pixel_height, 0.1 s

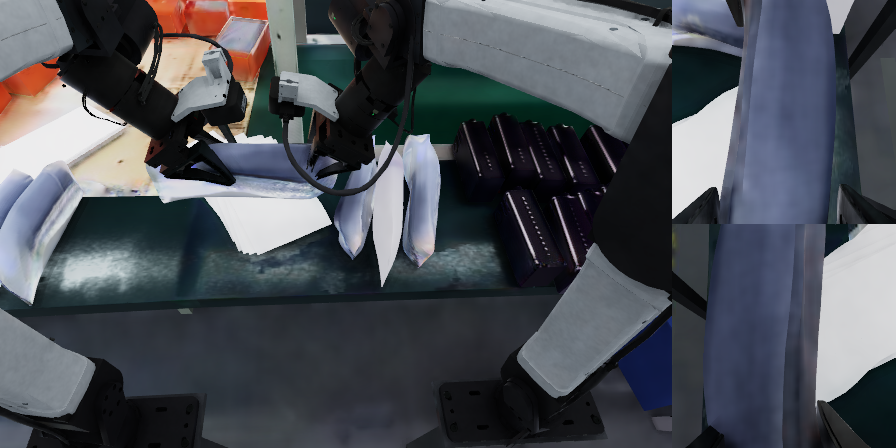R -28 380 364, -57 82 -3, -4 2 100, 36. L -141 372 359, 60 80 4, 5 1 -100, 56. Camera 571, 1 82 57, 100 -1 0

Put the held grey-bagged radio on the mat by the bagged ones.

R312162194500500501464 L228163198499500500501
